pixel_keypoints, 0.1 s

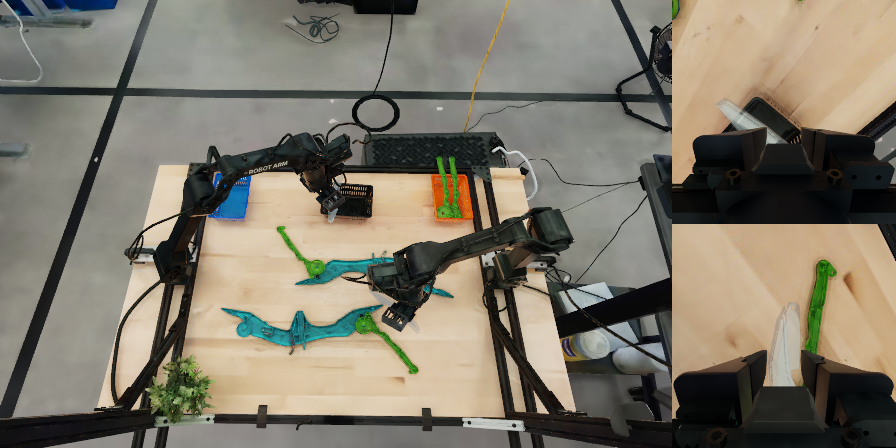R 185 236 928, 5 75 66, -60 55 -58, 26. L -46 -87 1070, 9 35 93, -62 -71 33, 34. Camera 1035, 1 -42 -91

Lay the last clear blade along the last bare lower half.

R577610501578653484573661502 L482428501480443502495463504
